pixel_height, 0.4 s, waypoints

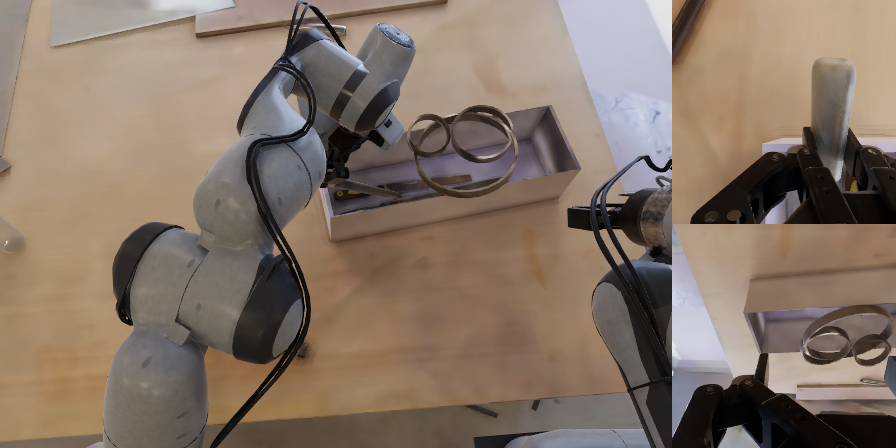R 392 727 366, -2 86 51, -100 2 -7, 88. L -36 946 554, -37 91 -20, -18 15 97, 25. Camera 1132, -1 90 43, 100 1 0

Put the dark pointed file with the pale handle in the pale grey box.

R603211405500500500501 L377185100507496473475
